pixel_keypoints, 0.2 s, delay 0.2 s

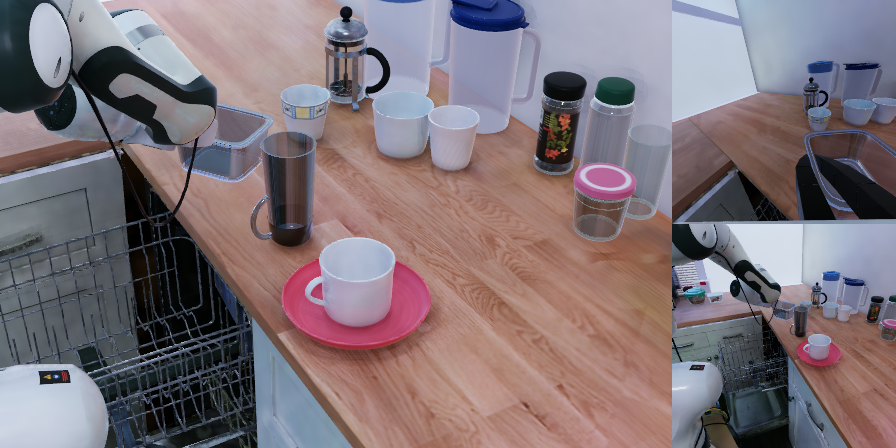R -229 -163 1448, 31 -5 95, 91 31 -28, 11. Camera 798, 0 -83 -55

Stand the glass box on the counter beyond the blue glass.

R331363533361367530373369532
